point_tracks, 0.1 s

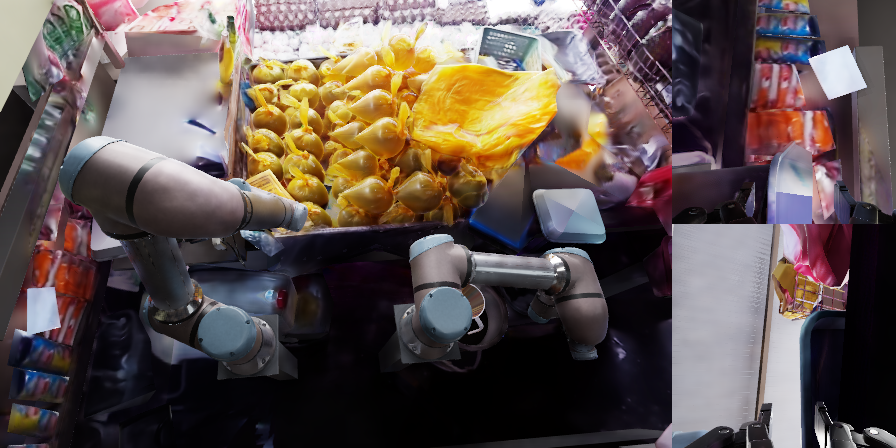R 767 96 1125, 1 -79 -61, 1 -61 79, 37. L -496 36 1022, -95 30 1, -14 -41 -90, 67. Camera 1025, -1 -45 -89
0: (558.8, 279.5, 1.198)
1: (578.3, 259.9, 1.102)
2: (569.0, 247.8, 1.147)
10: (205.8, 224.0, 1.020)
11: (158.0, 230.6, 0.982)
12: (175.2, 241.7, 1.061)

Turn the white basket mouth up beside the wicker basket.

0: (559.1, 277.5, 1.197)
1: (578.6, 257.6, 1.101)
2: (569.3, 245.7, 1.146)
10: (204.3, 224.7, 1.020)
11: (156.4, 231.1, 0.982)
12: (173.5, 242.3, 1.060)
